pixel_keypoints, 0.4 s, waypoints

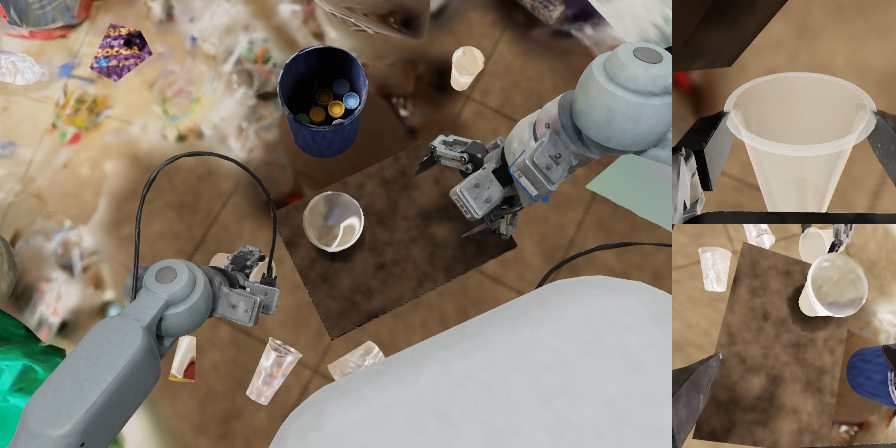R 133 -23 869, -48 31 82, -64 -77 -8, 101. L -132 95 1130, 25 0 97, -26 96 6, 74. Camera 1207, 0 -26 -97

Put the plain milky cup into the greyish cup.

R664422500631529501571418500 L365546364428579358425488359
